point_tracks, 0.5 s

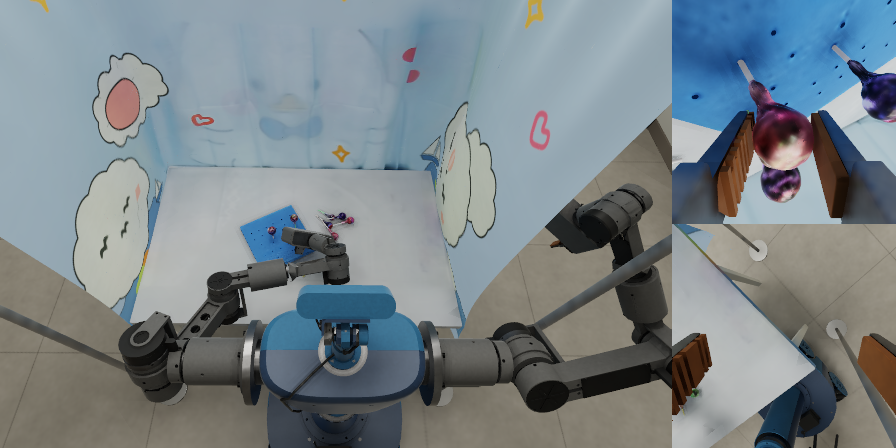R 504 22 979, -3 22 98, 70 70 -14, 68. L -138 32 1324, -47 -12 88, -86 -15 -48, 25. Camera 1229, 2 -50 -86
0: (572.7, 222.0, 0.862)
1: (529.2, 220.5, 0.985)
2: (557.2, 245.8, 0.973)
10: (309.0, 239.3, 1.218)
11: (287.8, 232.7, 1.313)
12: (300.3, 234.6, 1.334)

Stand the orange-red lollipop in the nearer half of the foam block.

10: (309.1, 239.9, 1.220)
11: (286.2, 232.9, 1.311)
12: (301.9, 235.3, 1.338)
